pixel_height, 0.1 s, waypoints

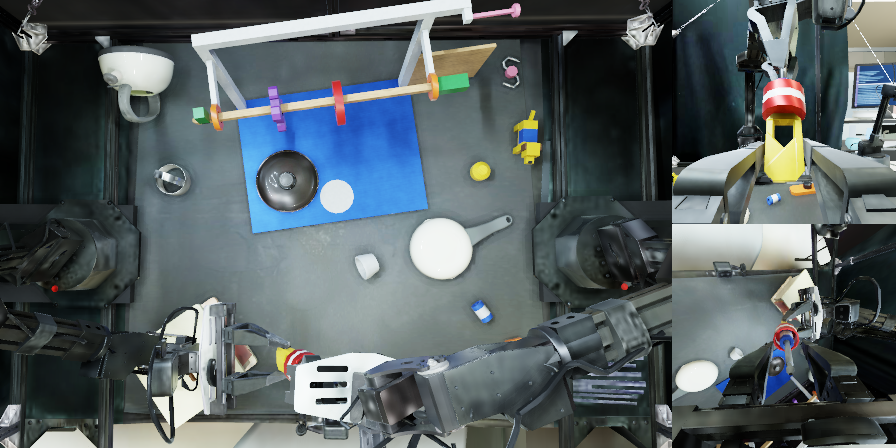R -30 555 -147, -51 84 -18, -86 -49 14, 40. L -79 626 -149, 94 -34 0, 1 1 -100, 32. Camera 870, -1 100 6, 100 1 0

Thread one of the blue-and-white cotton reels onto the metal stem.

R330366343500499500503 L282360244500500500488
